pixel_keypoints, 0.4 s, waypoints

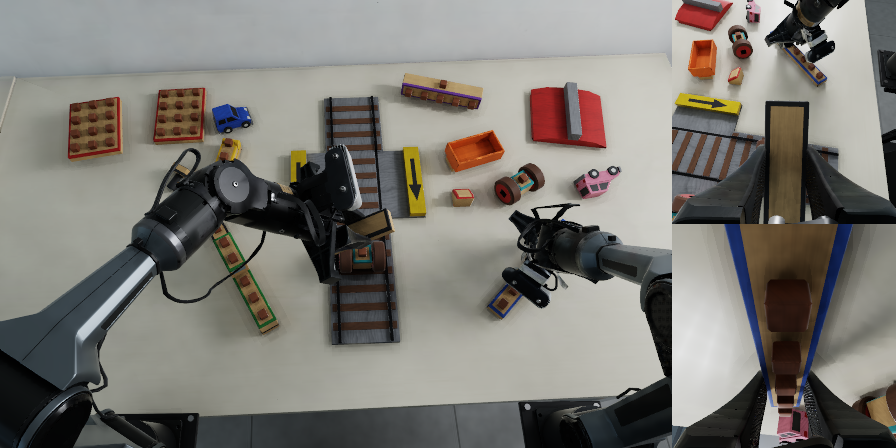R 376 39 874, 35 4 94, -72 -63 30, 31. L 29 9 680, 70 19 69, 18 88 -43, 31. Camera 827, 0 -43 -90

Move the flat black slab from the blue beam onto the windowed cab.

R718532502732555497696513506 L446484514510523532506505514
